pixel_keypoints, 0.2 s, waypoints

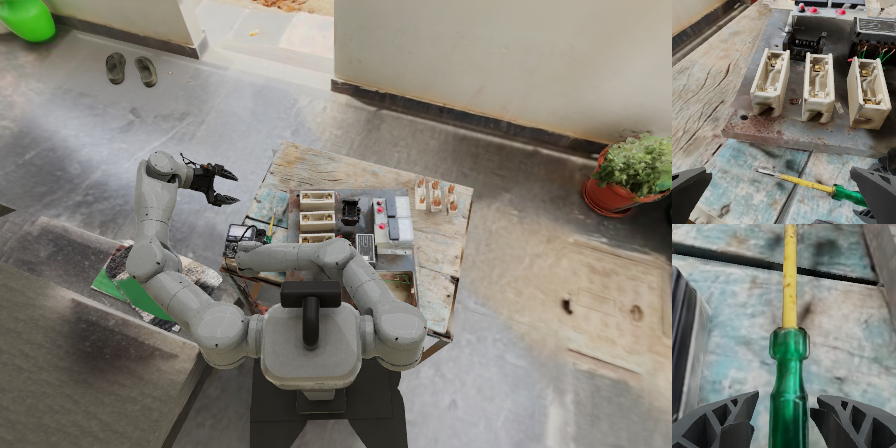R -263 90 1489, 4 -9 99, 99 10 -3, 36. L -341 -116 1335, 75 17 64, 18 88 -44, 79. Camera 1382, 2 -46 -89

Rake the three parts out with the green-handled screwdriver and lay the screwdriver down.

R424544501426535500437537501 L366436500401465502399433498
